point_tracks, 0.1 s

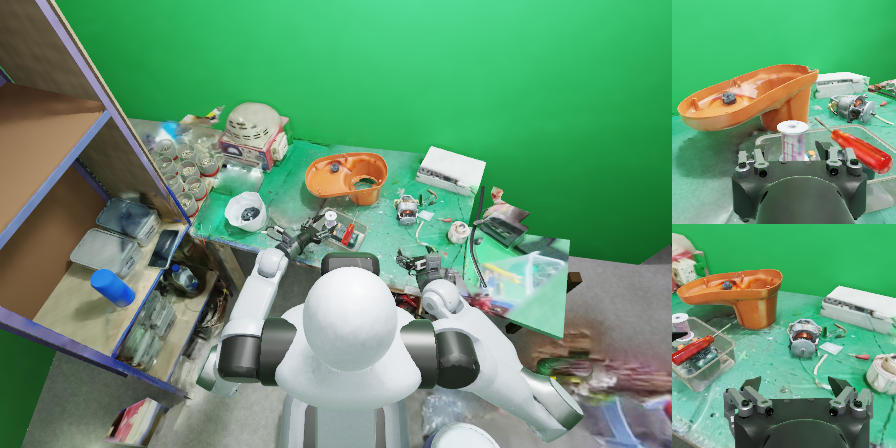R 256 81 1327, -6 -40 91, 99 -12 2, 90. L -23 -13 1450, 63 -46 62, 76 55 -36, 63. Camera 1310, -1 -52 -85
0: (422.0, 266.2, 1.218)
1: (396.4, 250.2, 1.326)
2: (428.8, 246.2, 1.328)
10: (307.6, 236.4, 1.375)
11: (338.3, 226.8, 1.435)
12: (321.3, 214.4, 1.465)

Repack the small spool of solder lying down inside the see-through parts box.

10: (307.9, 236.0, 1.376)
11: (334.4, 223.2, 1.443)
12: (325.7, 216.9, 1.458)
